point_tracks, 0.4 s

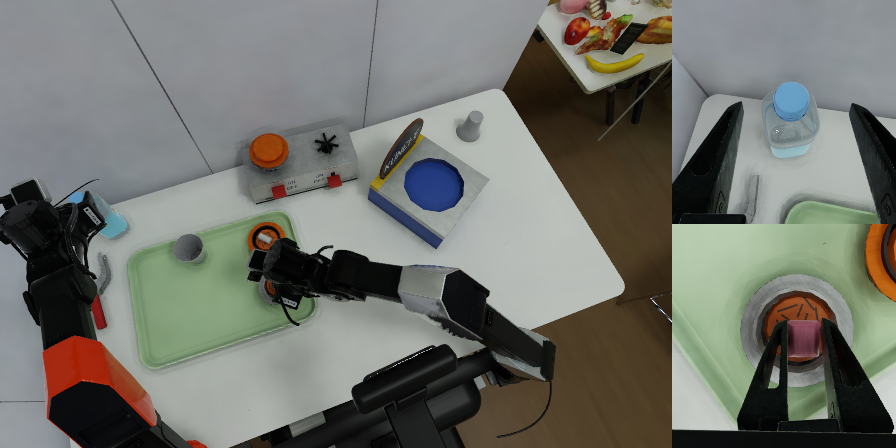R -117 119 852, -55 14 82, 28 -90 35, 18. L -492 -31 757, -42 -53 73, 88 -45 18, 65. Camera 903, 0 -36 -93
0: (308.6, 279.2, 0.754)
1: (276.8, 289.7, 0.846)
2: (282.9, 272.5, 0.859)
10: (66.0, 244.0, 0.669)
11: (92.8, 197.2, 0.764)
12: (47.2, 217.3, 0.749)

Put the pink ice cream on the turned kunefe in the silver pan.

0: (307.3, 282.3, 0.772)
1: (277.7, 289.7, 0.867)
2: (281.7, 278.1, 0.876)
10: (65.9, 244.0, 0.669)
11: (93.0, 197.0, 0.764)
12: (46.8, 217.4, 0.749)
